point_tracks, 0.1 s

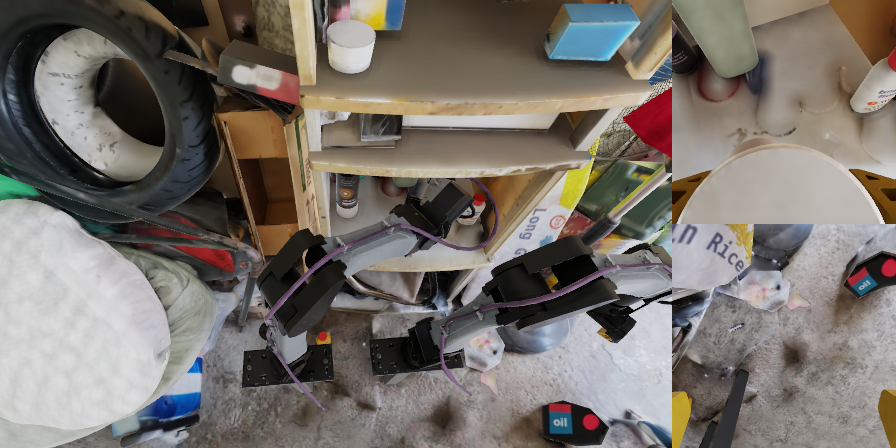R 549 195 752, 13 49 86, 57 67 -46, 93. L 222 -35 812, 27 -27 93, 93 31 -18, 60. Camera 1349, -2 -51 -86
0: (612.5, 294.8, 0.648)
1: (558.9, 291.8, 0.778)
2: (605.1, 331.9, 0.726)
10: (427.2, 222.8, 0.701)
11: (444.4, 214.6, 0.805)
12: (411.7, 204.4, 0.819)

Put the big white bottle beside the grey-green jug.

0: (612.5, 294.9, 0.648)
1: (558.9, 291.8, 0.778)
2: (605.0, 331.9, 0.726)
10: (434.3, 201.9, 0.692)
11: (441.5, 186.1, 0.795)
12: (424.5, 183.3, 0.802)
